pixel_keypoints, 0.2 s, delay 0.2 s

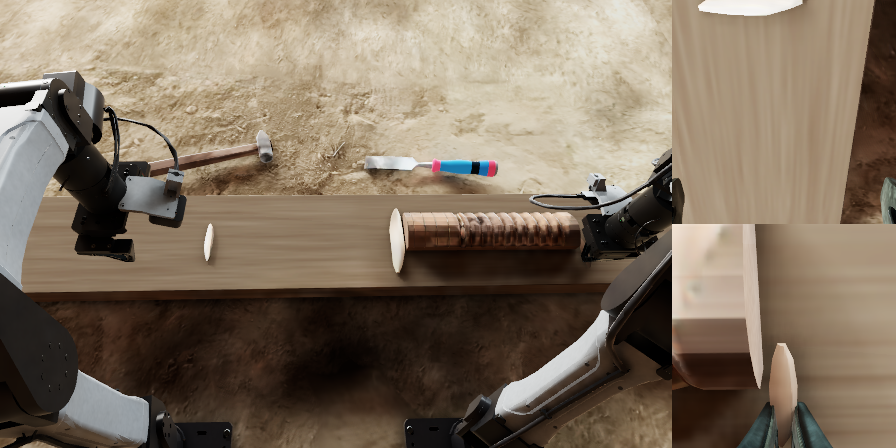R 449 54 706, -3 48 88, 100 -1 4, 10. L -307 4 609, -1 47 88, 2 88 -47, 96. Camera 1015, 4 -48 -88

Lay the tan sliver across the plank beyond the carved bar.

R798498508746547507757547506 L259437500291554502308457498
